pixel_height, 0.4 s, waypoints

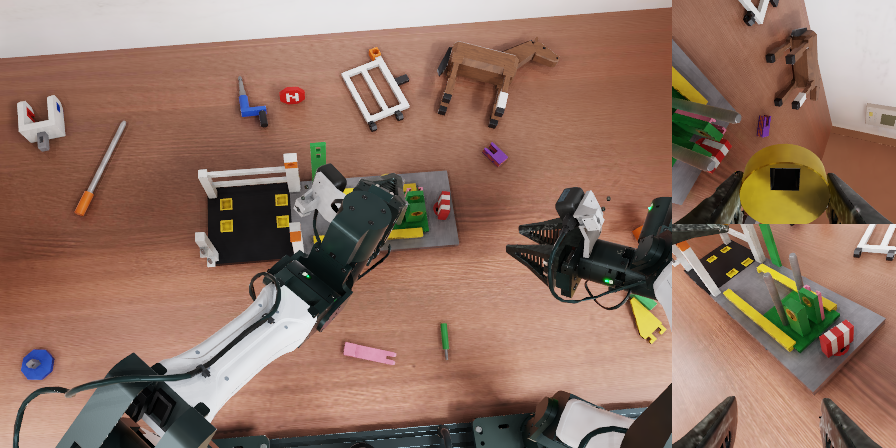R 276 753 242, -77 47 42, 58 26 77, 39. L 84 729 309, 42 47 77, 27 -88 39, 35. Camera 910, 1 94 33, 100 -1 0

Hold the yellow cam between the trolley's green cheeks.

R522240158500500500499 L450210149504503473487
